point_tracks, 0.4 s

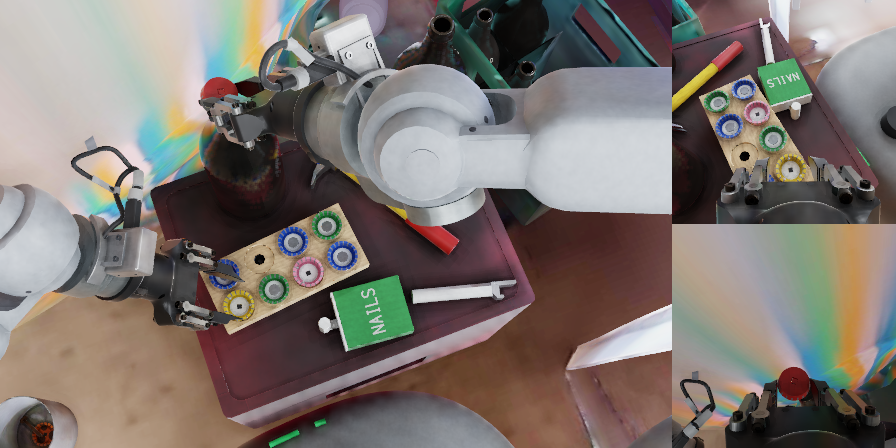R -110 -123 810, -59 -21 78, 76 -47 45, 36. L -116 86 973, 54 24 80, -4 96 -26, 42. Camera 1389, 0 -27 -96
0: (289.5, 109.8, 0.716)
1: (197.2, 108.1, 0.797)
2: (244.7, 84.7, 0.822)
10: (161.7, 279.0, 0.876)
11: (233.4, 325.5, 0.965)
12: (237.4, 272.2, 0.981)

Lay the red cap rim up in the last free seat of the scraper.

0: (353.0, 128.6, 0.738)
1: (237.4, 130.1, 0.792)
2: (250.1, 127.0, 0.808)
10: (132.6, 297.5, 0.854)
11: (240.4, 313.1, 0.921)
12: (232.3, 257.3, 0.928)
